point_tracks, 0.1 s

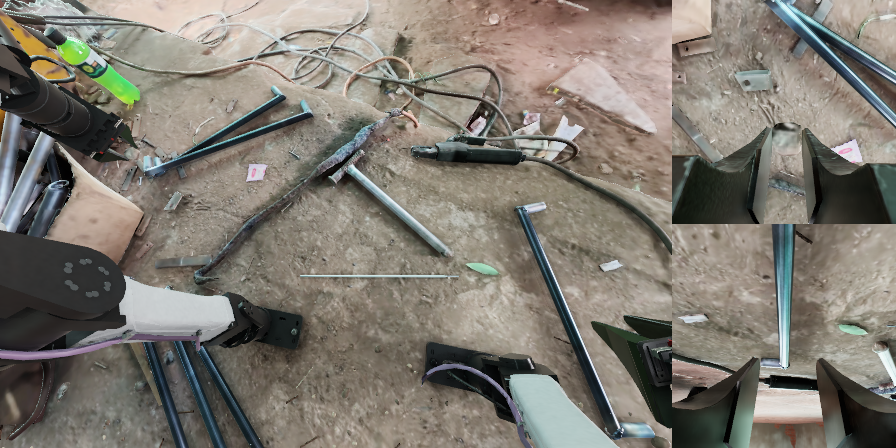R 430 159 356, 6 11 99, -98 19 4, 46. L -415 -146 458, -35 -2 94, 49 -86 16, 24. Camera 551, -11 -30 -95
0: (755.3, 369.1, 0.237)
1: (642.9, 325.2, 0.355)
2: (597.7, 332.9, 0.358)
10: (83.0, 126.8, 0.346)
11: (130.3, 140.1, 0.462)
12: (116.0, 158.2, 0.455)

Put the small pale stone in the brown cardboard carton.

0: (755.3, 369.1, 0.237)
1: (642.6, 325.3, 0.355)
2: (597.9, 332.8, 0.358)
10: (63.4, 130.0, 0.353)
11: (112.0, 142.3, 0.468)
12: (98.8, 159.0, 0.461)
